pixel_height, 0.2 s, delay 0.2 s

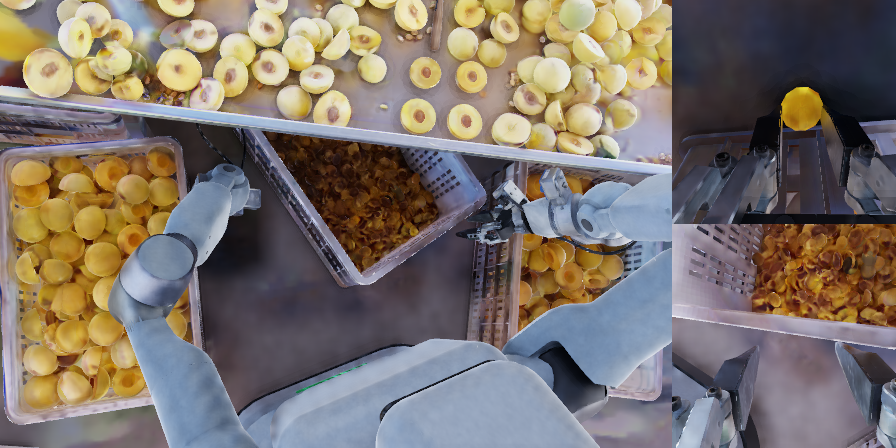R 453 1137 198, -54 84 2, 63 39 67, 52. L -112 1440 272, -25 97 4, 0 4 -100, 25. Camera 1455, 15 97 17, 99 -16 0

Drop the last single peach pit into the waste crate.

R466227318500500500501 L204211035499502498475
